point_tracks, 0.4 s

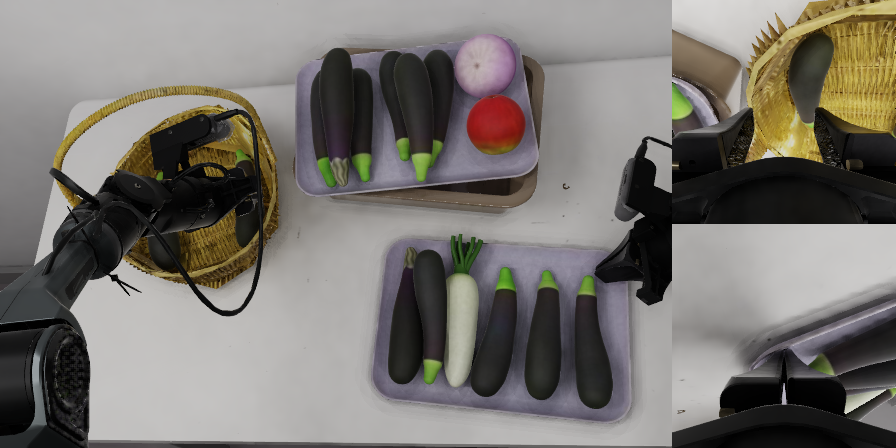R 336 58 859, -47 40 78, -38 71 -60, 0. L -128 -34 883, 38 -10 92, -88 27 39, 51. Camera 863, -17 -42 -89
0: (693.1, 232.7, 0.765)
1: (609.1, 265.0, 0.865)
2: (606.7, 277.1, 0.853)
10: (180.4, 203.8, 0.773)
11: (212.6, 204.9, 0.897)
12: (258.9, 188.6, 0.869)

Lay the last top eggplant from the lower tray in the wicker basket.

0: (693.1, 232.7, 0.765)
1: (609.2, 265.1, 0.865)
2: (606.8, 277.2, 0.853)
10: (251.1, 250.5, 0.697)
11: (267.7, 251.4, 0.822)
12: (324.6, 241.4, 0.800)
